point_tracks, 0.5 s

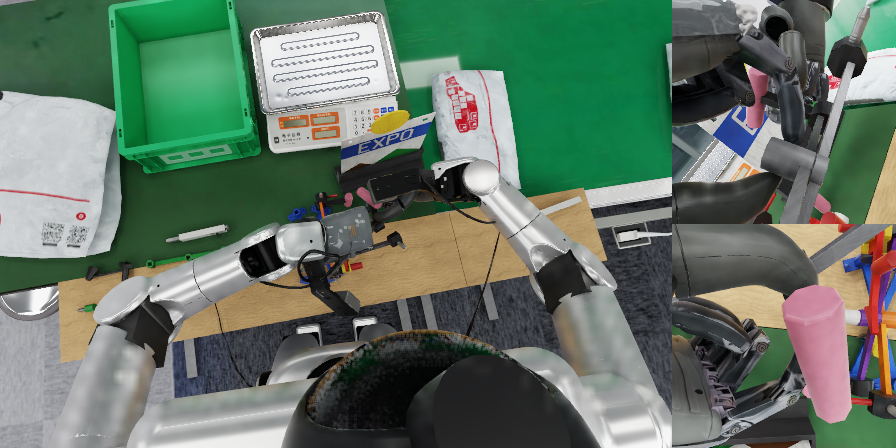R 76 -24 844, -45 85 27, -47 -49 74, 18, tips 64 142 100, 66 140 130, 26 100 80, 23 99 84, 8 124 87. L 26 44 818, 6 1 100, -96 27 6, 16, tips 38 -137 104, 22 -134 144, -11 -109 87, -17 -111 85, -26 -133 88. Camera 1008, 0 -22 -98
0: (402.1, 160.2, 0.811)
1: (377.9, 216.8, 0.830)
2: (368.1, 208.2, 0.858)
3: (0.064, 0.142, 0.100)
4: (0.066, 0.140, 0.130)
5: (0.026, 0.100, 0.080)
6: (0.023, 0.099, 0.084)
7: (0.008, 0.124, 0.087)
10: (346.8, 249.6, 0.698)
11: (340.2, 248.6, 0.819)
12: (357.8, 243.8, 0.817)
13: (0.038, -0.137, 0.104)
14: (0.022, -0.134, 0.144)
15: (-0.011, -0.109, 0.087)
16: (-0.017, -0.111, 0.085)
17: (-0.026, -0.133, 0.088)

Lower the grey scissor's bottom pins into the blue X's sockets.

0: (408.0, 149.5, 0.804)
1: (384.1, 207.4, 0.821)
2: (372.8, 198.0, 0.852)
4: (0.066, 0.139, 0.130)
10: (346.8, 249.7, 0.698)
11: (344.1, 247.6, 0.818)
12: (353.8, 245.0, 0.817)
13: (0.038, -0.136, 0.105)
